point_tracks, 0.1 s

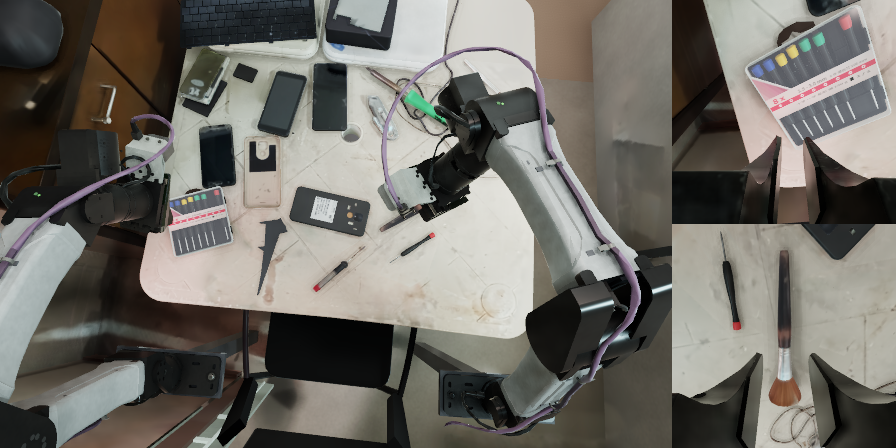R 161 -46 675, -39 40 83, -48 -86 19, 38. L -320 -15 693, 9 -13 99, 97 23 -5, 18. Camera 766, -1 -20 -98
0: (471.3, 163.2, 0.576)
1: (433.7, 212.3, 0.670)
2: (416.9, 185.4, 0.681)
10: (120.7, 224.5, 0.575)
11: (172.8, 218.1, 0.692)
12: (153.4, 213.4, 0.694)

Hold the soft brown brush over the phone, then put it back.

0: (470.7, 162.9, 0.578)
1: (433.3, 212.3, 0.672)
2: (416.4, 185.1, 0.683)
10: (120.7, 224.5, 0.575)
11: (172.8, 218.2, 0.692)
12: (153.4, 213.4, 0.694)
